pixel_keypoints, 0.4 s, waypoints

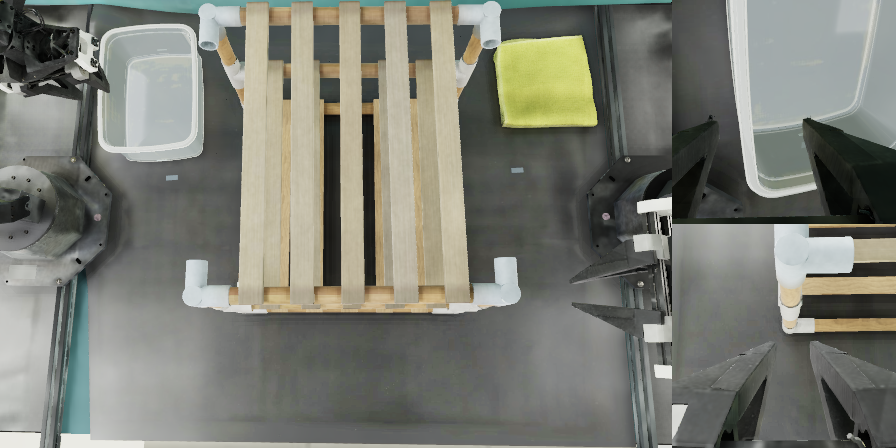R 241 67 508, -63 15 77, 0 -98 19, 18. L -360 -198 759, 32 17 93, 95 -11 -30, 45. Camera 811, -2 -20 -98

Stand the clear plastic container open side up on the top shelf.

R877590500747627501744576499 L177231507269282506231298506
